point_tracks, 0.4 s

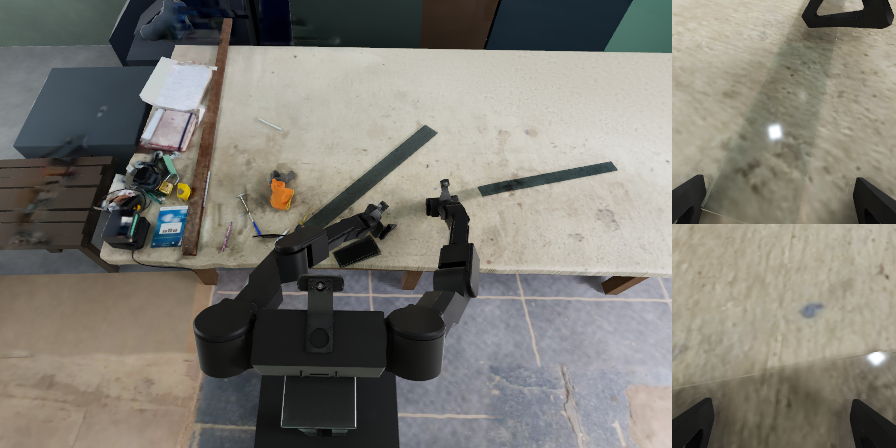R 391 -86 1505, -10 -28 95, 99 -11 7, 73. L 196 -20 1473, 74 -19 65, 55 73 -41, 79. Camera 1278, 0 -50 -87
0: (448.2, 209.6, 1.390)
1: (424.9, 203.2, 1.501)
2: (448.1, 200.7, 1.508)
10: (365.7, 224.7, 1.395)
11: (395.4, 228.2, 1.452)
12: (379.7, 209.3, 1.493)

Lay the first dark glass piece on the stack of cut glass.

0: (448.0, 211.0, 1.395)
1: (424.6, 205.6, 1.507)
2: (447.6, 203.1, 1.515)
10: (364.7, 224.6, 1.396)
11: (392.0, 225.1, 1.459)
12: (381.5, 212.3, 1.486)
